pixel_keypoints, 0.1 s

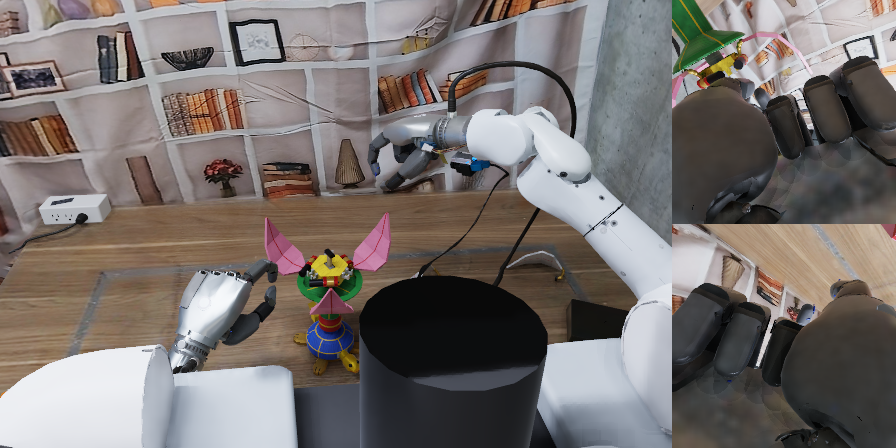R 78 -78 971, -34 70 63, 28 72 -64, 25, tips -32 -155 226, -29 -187 227, -7 -148 128, 12 -151 122, 32 -151 116. L -97 95 875, 51 -12 85, -13 -99 -7, 4, tips -35 160 224, -36 171 225, -12 147 136, 10 150 133, 29 151 125. Camera 813, 0 -81 -59

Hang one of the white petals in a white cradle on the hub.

R581350511553414518559437524 L389616500439579501441597500r500500500
